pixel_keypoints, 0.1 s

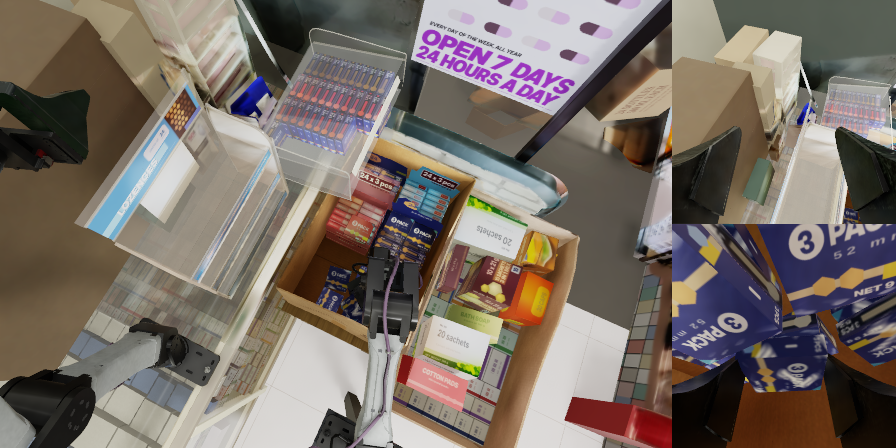R 71 236 1155, -2 33 94, 50 82 -28, 69. L -322 -140 415, 10 -92 38, 100 9 -3, 87. Camera 1228, 0 -30 -95

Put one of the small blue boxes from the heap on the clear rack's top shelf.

R527603470517597472532633474 L154454500
